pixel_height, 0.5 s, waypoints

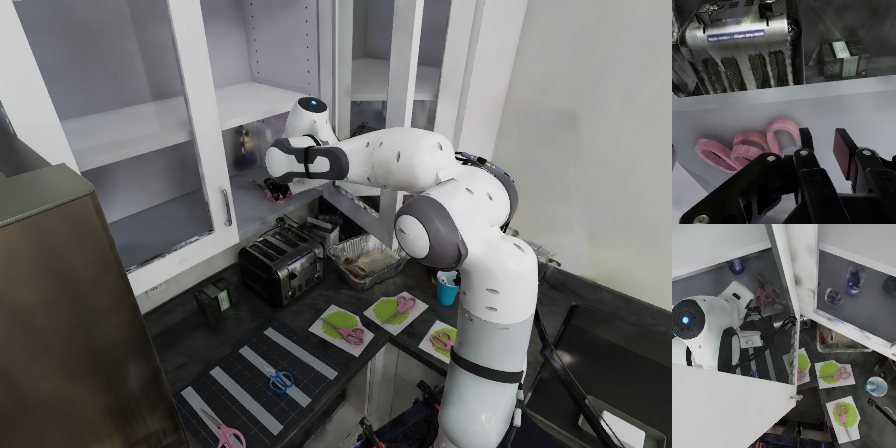R -165 537 996, -33 88 36, -76 -2 -65, 23. Camera 1067, 0 54 84, 100 0 0

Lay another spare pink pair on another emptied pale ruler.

R277192525499497496500
